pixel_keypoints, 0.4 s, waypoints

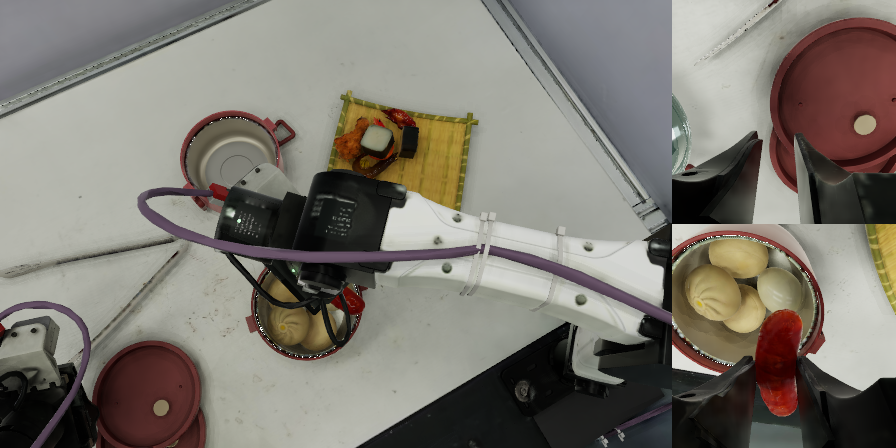R -14 68 627, -15 13 98, 71 -68 20, 27. L -321 236 651, -9 -16 98, 98 -19 6, 24. Camera 775, 1 -27 -96

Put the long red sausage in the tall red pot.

R489598501464608505490578500 L199863500261776500230786500
